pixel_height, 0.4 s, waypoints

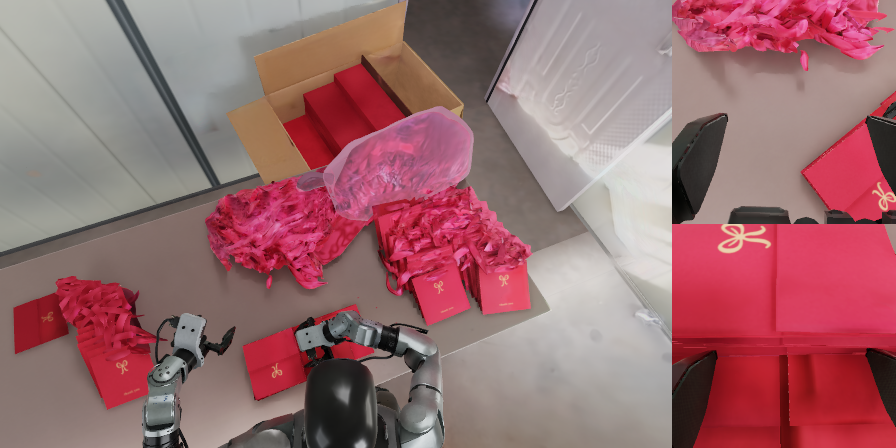R -96 1034 141, -70 67 -26, -34 1 94, 82. L -280 851 168, 26 62 74, 95 -3 -31, 82. Camera 1059, -1 90 44, 100 1 0

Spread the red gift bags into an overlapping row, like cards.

R302348029500500501500 L215325208
